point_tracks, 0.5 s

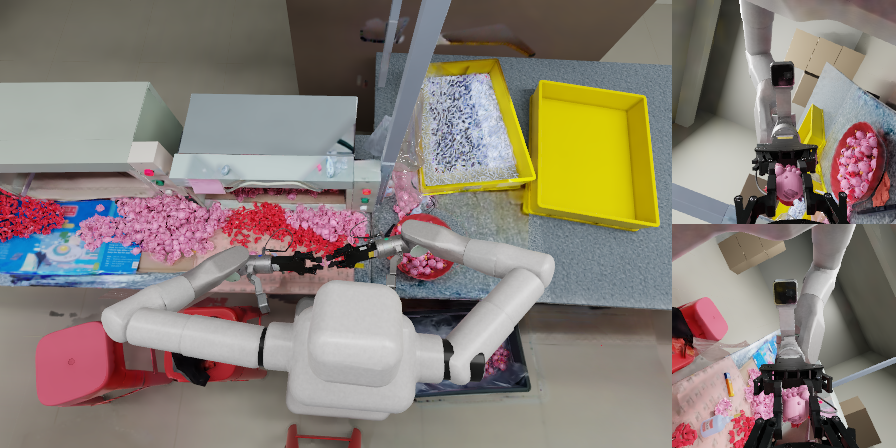R -12 107 1025, -97 23 -8, -10 -67 -73, 25. L -53 115 1025, 99 -3 -10, 10 67 74, 25. Camera 1277, 1 -32 -95
0: (371.5, 250.9, 1.035)
1: (332.9, 265.2, 1.042)
2: (331.2, 256.0, 1.009)
10: (277.6, 264.0, 1.037)
11: (318.8, 267.7, 1.042)
12: (316.7, 258.7, 1.008)

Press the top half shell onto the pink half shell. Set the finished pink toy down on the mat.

0: (368.8, 251.6, 1.033)
1: (329.9, 264.8, 1.036)
2: (328.6, 257.8, 1.011)
10: (277.5, 263.9, 1.038)
11: (318.4, 266.5, 1.038)
12: (316.8, 259.6, 1.013)
